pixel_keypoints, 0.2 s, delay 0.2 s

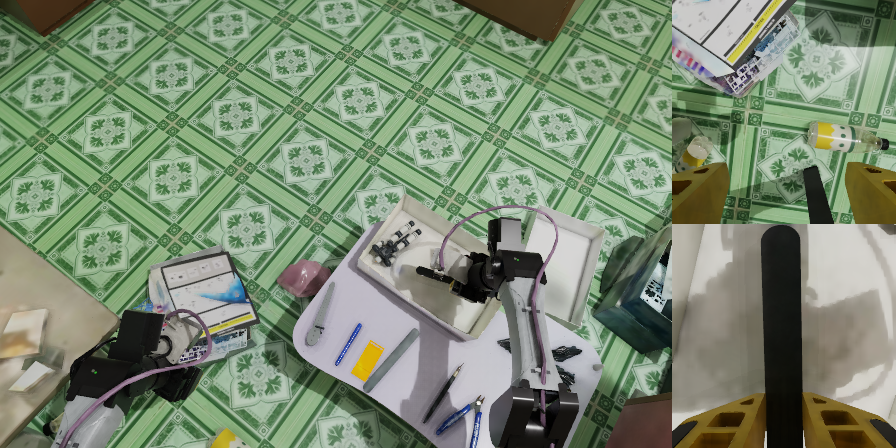R 264 125 1036, -29 20 94, 33 -90 29, 18. L -302 272 898, 9 22 97, 90 41 -18, 59. Camera 1321, 0 -42 -91

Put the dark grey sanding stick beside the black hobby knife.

R657574461620588467624568464 L292724470348724473311689476
